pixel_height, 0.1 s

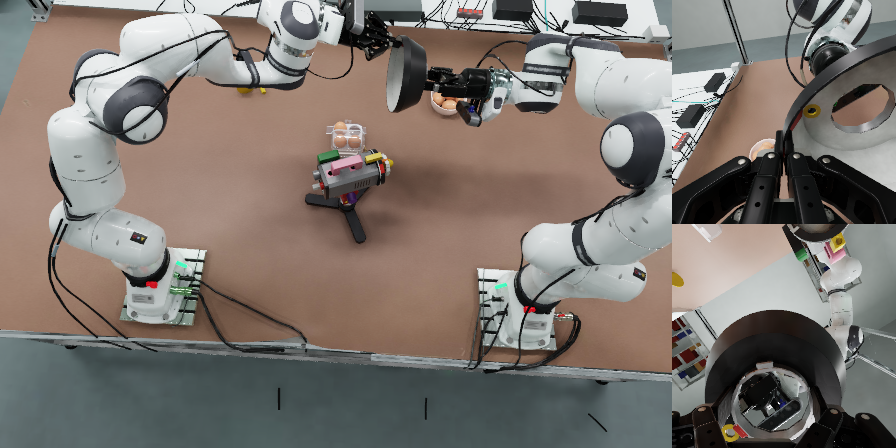R 223 901 741, -99 -11 0, 6 -51 -86, 78. L 164 875 833, 93 36 5, -1 15 -99, 4. Camera 1276, 1 93 36, 100 -1 0

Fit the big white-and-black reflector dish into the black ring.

R420079374500500500510 L396043400500500500496
